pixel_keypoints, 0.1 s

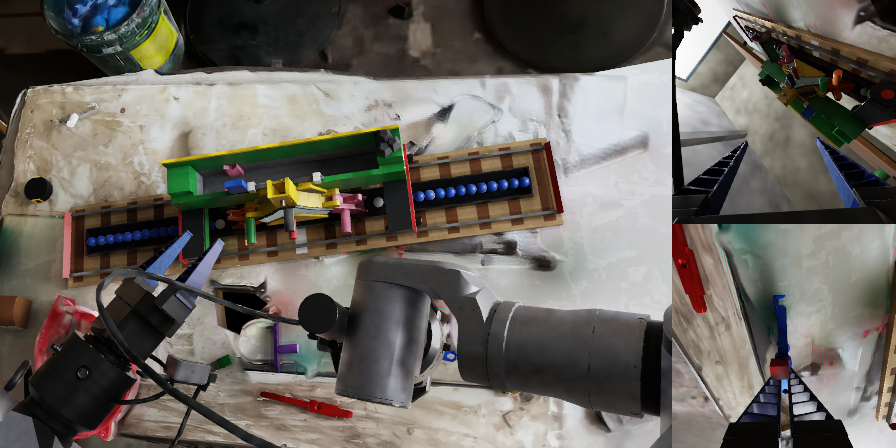R 110 163 816, 17 26 95, 18 -96 23, 10. L -157 22 743, 62 -72 31, -52 -8 85, 102. Camera 855, -17 -26 -95

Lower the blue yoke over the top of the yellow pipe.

R581677486585701489587677486 L292647500348521502386538497
